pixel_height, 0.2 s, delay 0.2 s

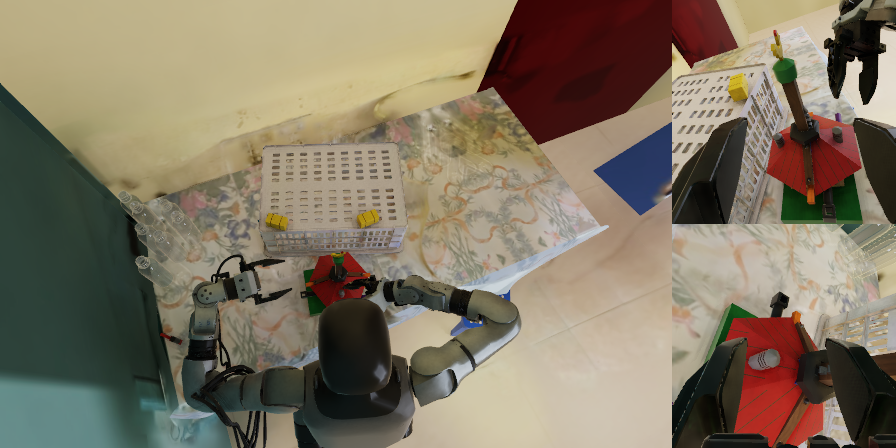R 39 968 262, -83 56 7, -32 -58 75, 43. L -116 863 278, 93 20 31, 24 29 -93, 60. Camera 1163, 0 90 43, 100 0 0

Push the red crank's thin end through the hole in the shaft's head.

R350295195500500501501 L273279211483477536501
